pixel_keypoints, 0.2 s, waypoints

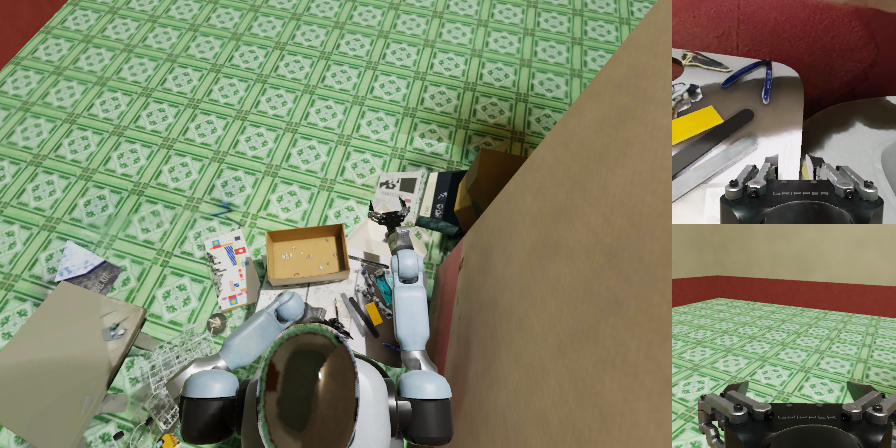R 176 -94 1285, -14 -75 65, 99 -15 5, 104. L 51 429 1280, 68 56 47, -29 80 -53, 31. Camera 1378, 0 -43 -90

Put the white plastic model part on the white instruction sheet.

L491656501511690499516665503
